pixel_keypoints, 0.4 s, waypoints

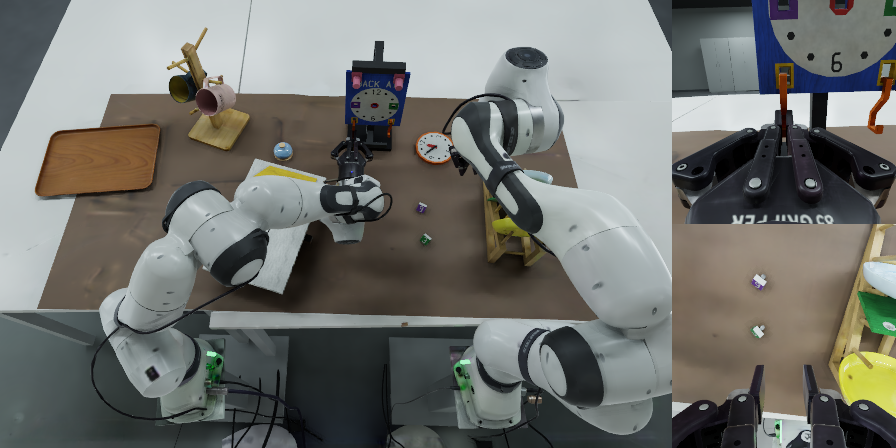R 322 -132 1012, 0 44 90, 99 -10 5, 30. L 52 -271 1265, 5 -94 35, 100 6 0, 7. Camera 1145, 0 -44 -90

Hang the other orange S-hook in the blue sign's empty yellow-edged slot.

R648372499623419500640418499 L516419499520366499515366498
